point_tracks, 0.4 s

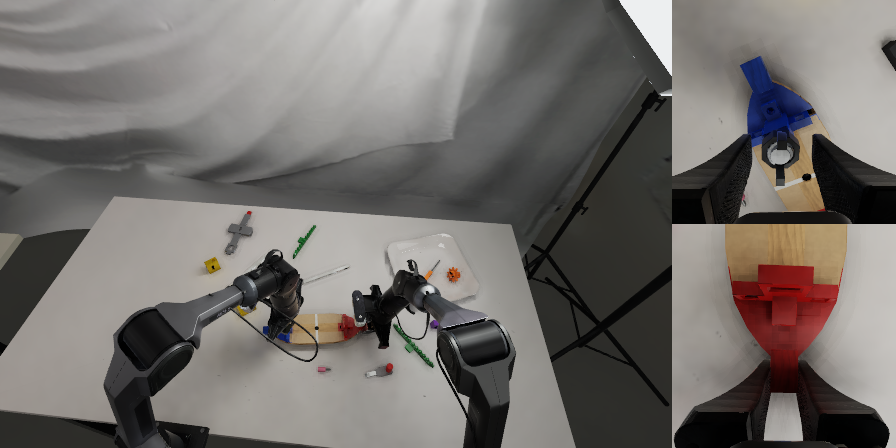R 80 272 943, -39 61 69, -7 -77 63, 18. L -121 241 883, -4 63 77, 33 -72 61, 46. Camera 919, 3 -64 -77
0: (388.0, 306.2, 0.860)
1: (366.9, 333.3, 0.931)
2: (365.0, 319.7, 0.955)
10: (283.9, 298.3, 0.790)
11: (292.6, 309.5, 0.903)
12: (281.6, 332.9, 0.863)

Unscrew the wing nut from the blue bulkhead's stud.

0: (388.0, 306.2, 0.860)
1: (366.5, 330.6, 0.935)
2: (365.4, 322.4, 0.950)
10: (284.3, 299.0, 0.789)
11: (299.3, 316.0, 0.893)
12: (274.4, 326.8, 0.872)
